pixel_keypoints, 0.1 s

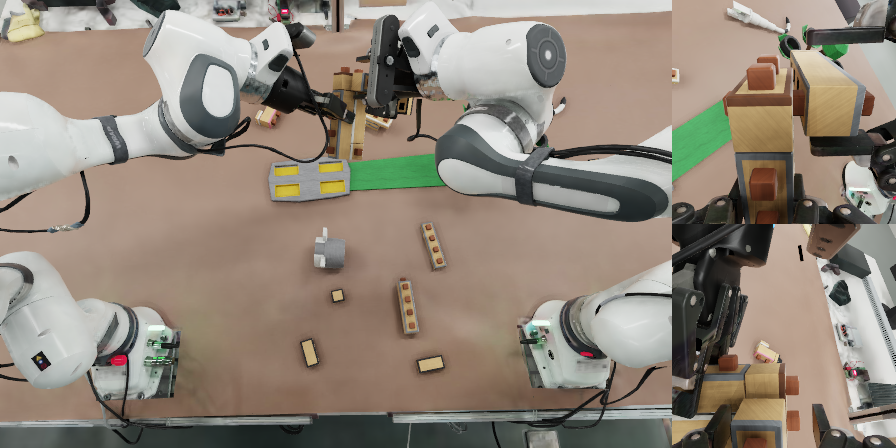R 47 -269 734, -56 -22 80, 7 -97 -22, 59. L 13 -207 770, 75 18 64, 59 24 -77, 31. Camera 1032, -1 -35 -94

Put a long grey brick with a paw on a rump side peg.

R571279502524320502527252501 L455303502509339518503338487
